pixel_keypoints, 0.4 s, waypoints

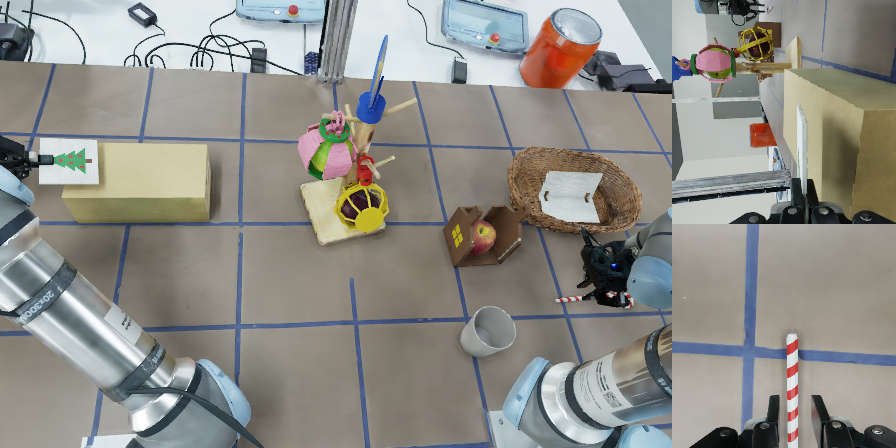R 554 148 1060, -14 50 86, -14 -87 48, 25. L -558 -121 922, 90 -6 43, -34 53 78, 3. Camera 954, 14 -50 -86

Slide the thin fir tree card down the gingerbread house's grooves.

R783566500753616499743584502 L216348472285389469287381473
